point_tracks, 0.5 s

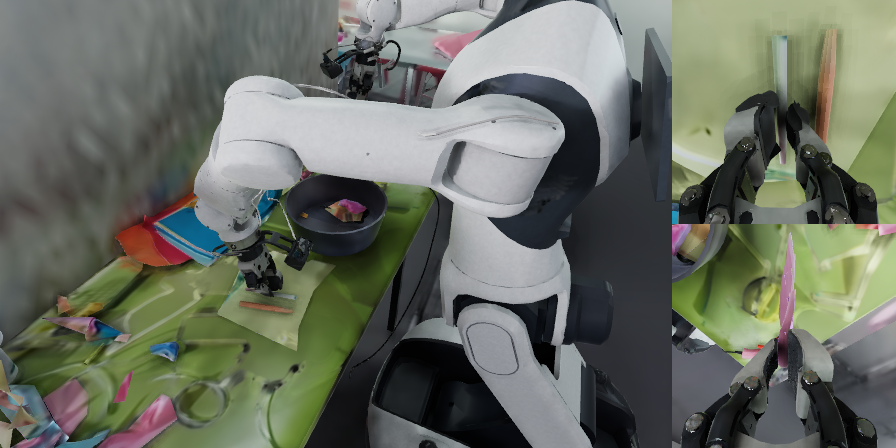R 58 -338 1192, -19 84 51, -37 -54 76, 8. L -147 147 932, 26 78 57, -21 62 -76, 6. Camera 729, 0 -77 -64
0: (365.8, 60.3, 1.132)
1: (358.4, 105.9, 1.182)
2: (354.3, 102.8, 1.203)
10: (249.0, 250.0, 0.864)
11: (267.5, 294.8, 0.922)
12: (271.3, 286.2, 0.942)

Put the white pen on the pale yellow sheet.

0: (365.8, 60.3, 1.131)
1: (357.8, 105.5, 1.185)
2: (354.9, 103.2, 1.200)
10: (250.2, 251.0, 0.869)
11: (266.6, 298.8, 0.920)
12: (273.2, 284.0, 0.954)
